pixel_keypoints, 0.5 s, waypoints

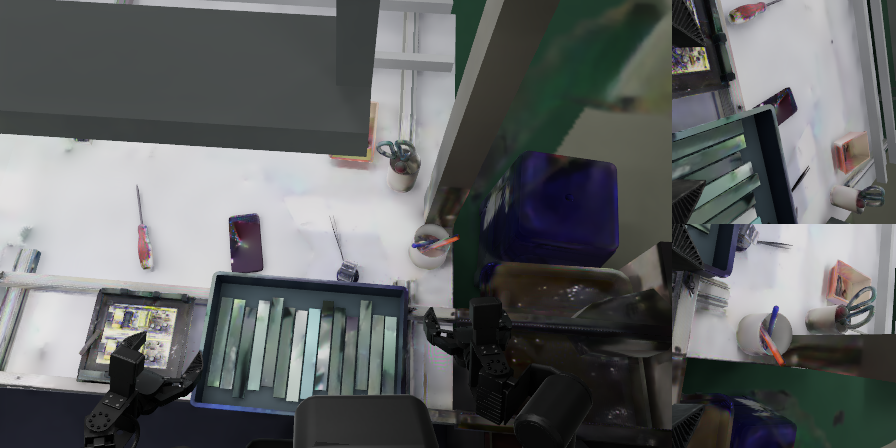R 245 159 1113, -6 -42 91, 100 -8 3, 108. L -302 220 1072, 25 -46 85, 94 32 -11, 108. Camera 1281, 0 -39 -92

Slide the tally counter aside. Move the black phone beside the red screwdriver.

R594618537549592539610588544
